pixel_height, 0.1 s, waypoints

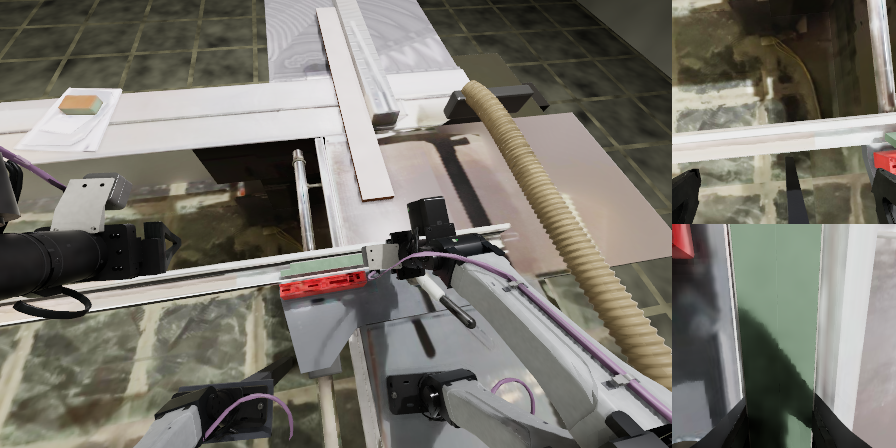R 155 553 177, -20 94 29, -15 -32 94, 26. L -287 342 121, -2 89 45, 100 -1 7, 90. Camera 637, 3 90 43, 100 -3 0

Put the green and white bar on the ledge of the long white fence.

R391256081499500499474
